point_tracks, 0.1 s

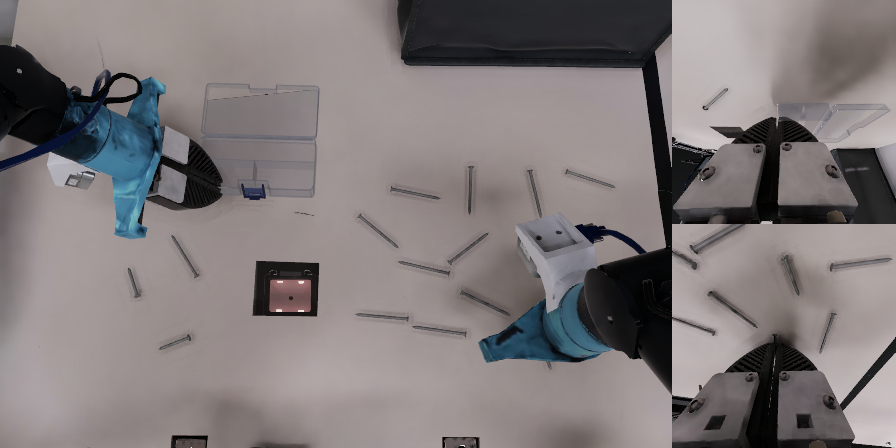R 217 119 669, 1 28 96, 96 -27 6, 2. L -141 -42 704, 53 26 80, 4 -96 29, 2. Camera 692, -1 -27 -96
0: (583.8, 322.9, 0.553)
1: (532.6, 340.5, 0.668)
2: (552.6, 334.6, 0.669)
10: (120.7, 147.3, 0.608)
11: (209.1, 177.2, 0.707)
12: (207.2, 195.7, 0.701)

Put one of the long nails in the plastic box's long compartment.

0: (585.8, 323.3, 0.552)
1: (536.2, 341.2, 0.667)
2: (554.2, 335.8, 0.668)
10: (120.8, 147.2, 0.608)
11: (209.0, 177.9, 0.707)
12: (207.2, 194.9, 0.702)
